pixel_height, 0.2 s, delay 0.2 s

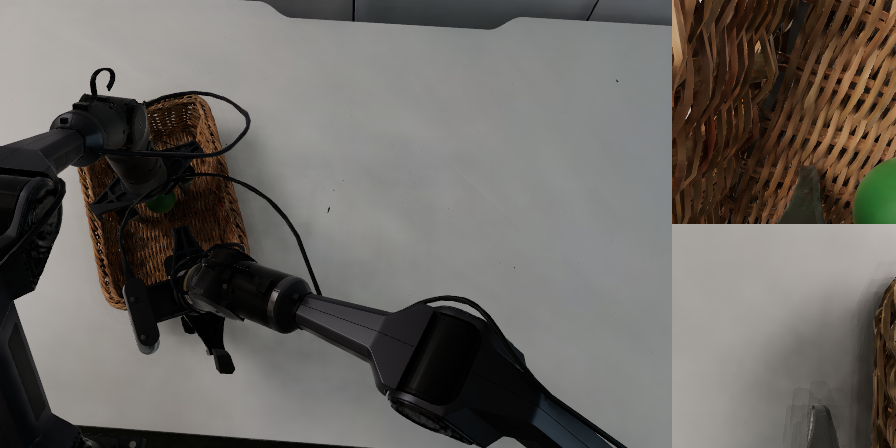R -203 891 239, -38 90 19, -29 -31 91, 49. L -253 899 378, -1 100 -2, 80 2 60, 65. Camera 930, 0 93 36, 100 0 0

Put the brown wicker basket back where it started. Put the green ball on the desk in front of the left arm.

R184290048500501501501 L155193060500500500505
